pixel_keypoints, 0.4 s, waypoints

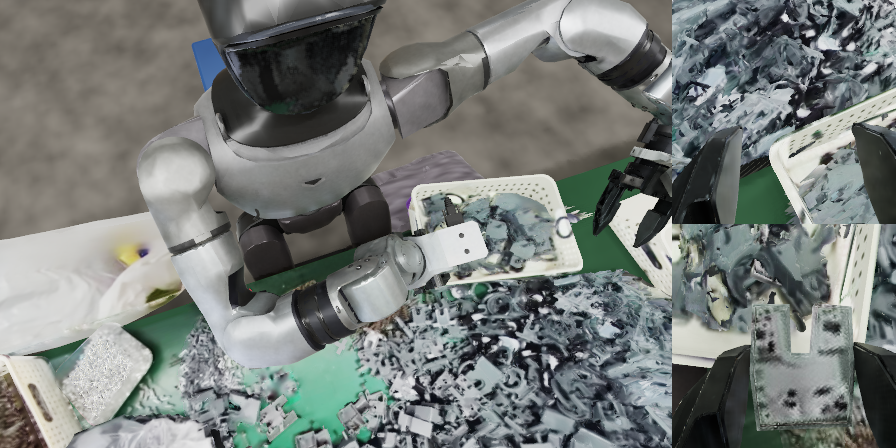R 153 54 561, 56 6 83, 27 93 -25, 44. L 382 14 508, -27 90 35, -95 -31 7, 49. Camera 668, 0 -27 -96

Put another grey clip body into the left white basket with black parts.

R605527525627518513632537533 L832388499754503500809529499
